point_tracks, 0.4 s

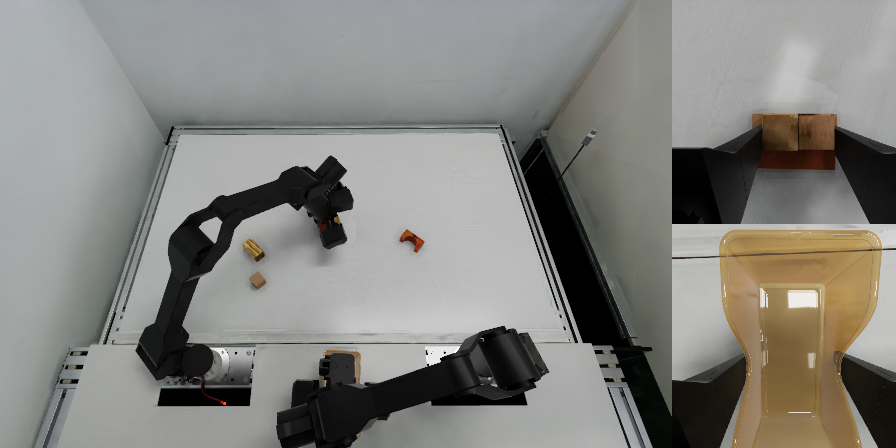R 9 360 710, 1 29 96, 100 4 -2, 74. L -5 1 928, 33 38 86, 30 82 -48, 53. Camera 828, 0 -51 -86
0: (340.8, 405.8, 0.595)
1: (318.3, 391.5, 0.711)
2: (362.5, 393.5, 0.710)
10: (317.9, 206.0, 0.824)
11: (338.1, 235.5, 0.910)
12: (330.3, 213.9, 0.945)

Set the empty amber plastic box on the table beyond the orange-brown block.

0: (340.6, 405.9, 0.595)
1: (328.1, 391.9, 0.711)
2: (352.5, 393.1, 0.710)
10: (317.8, 205.8, 0.824)
11: (338.8, 238.0, 0.906)
12: (329.2, 211.2, 0.949)
